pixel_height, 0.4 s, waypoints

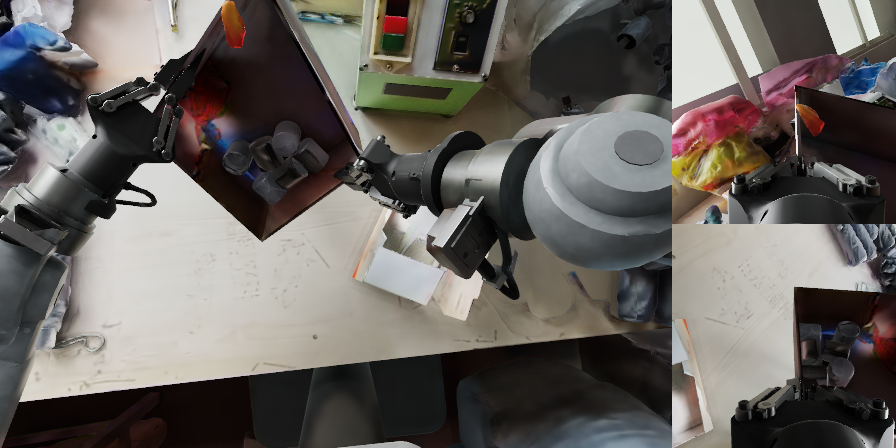R 1 508 77, -54 83 15, -64 -52 56, 4. L -146 421 191, 58 12 81, 73 38 -57, 5. Camera 699, -1 100 3, 100 1 0

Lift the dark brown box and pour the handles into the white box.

R419162201529506505496 L293039321530504503495
